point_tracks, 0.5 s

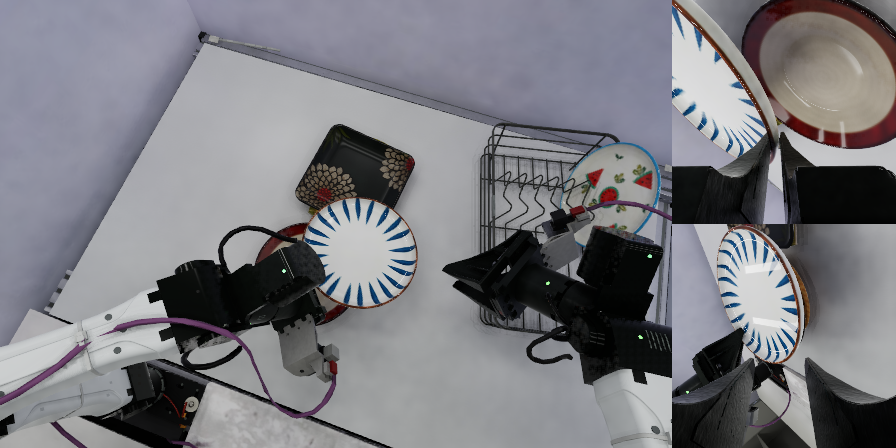R 184 76 583, -52 -31 79, 50 64 58, 40. L -46 83 639, 44 12 89, -79 51 33, 7. Camera 774, 0 -33 -94
0: (533.8, 314.4, 0.488)
1: (453.0, 263.0, 0.566)
2: (465.6, 285.6, 0.601)
10: (263.1, 274.9, 0.533)
11: (301.4, 278.9, 0.644)
12: (314.2, 271.1, 0.635)

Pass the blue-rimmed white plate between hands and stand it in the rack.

0: (523.1, 321.4, 0.482)
1: (439.2, 267.5, 0.549)
2: (448.7, 290.0, 0.588)
10: (254.5, 259.1, 0.507)
11: (303.6, 259.6, 0.614)
12: (312.7, 253.4, 0.605)
